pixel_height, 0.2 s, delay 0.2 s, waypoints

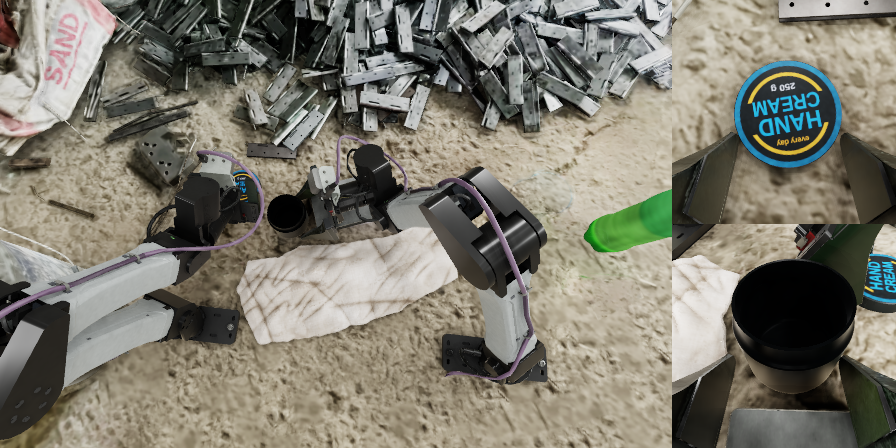R -99 685 220, -96 13 -24, -24 1 97, 87. L -248 697 276, 9 58 81, 99 1 -12, 87. Camera 718, -3 96 28, 100 3 0

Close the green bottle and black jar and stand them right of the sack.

R301216031498503499501 L239196021499500500501
